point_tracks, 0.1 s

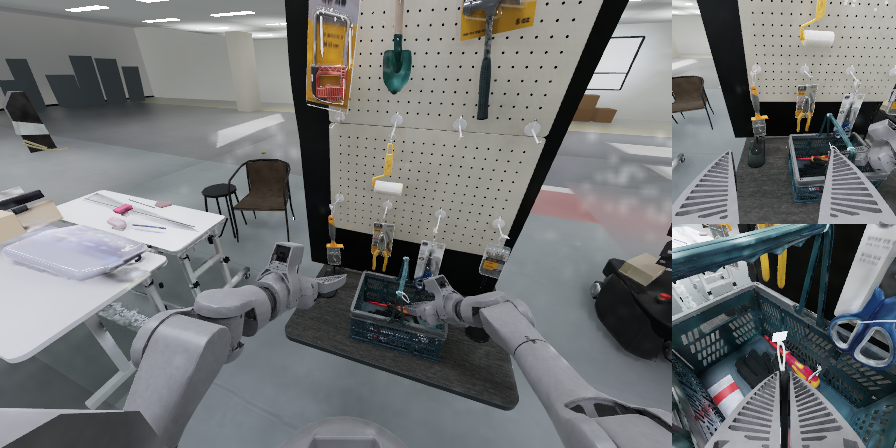R 252 285 923, -33 25 91, 89 -23 38, 9. L -41 123 682, 34 -3 94, 93 17 -33, 119. Base. Camera 821, 0 -87 -50
0: (433.2, 308.6, 0.814)
1: (406.7, 309.1, 0.917)
2: (413.5, 306.1, 0.928)
10: (296.7, 284.2, 0.570)
11: (345.6, 279.3, 0.659)
12: (295.4, 266.7, 0.706)
base: (0.000, 0.000, 0.000)

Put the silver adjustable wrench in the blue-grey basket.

0: (429.2, 306.7, 0.830)
1: (406.1, 310.1, 0.933)
2: (410.7, 308.1, 0.941)
10: (296.7, 284.3, 0.570)
11: (345.5, 279.3, 0.659)
12: (295.3, 266.8, 0.706)
base: (0.000, 0.000, -0.001)
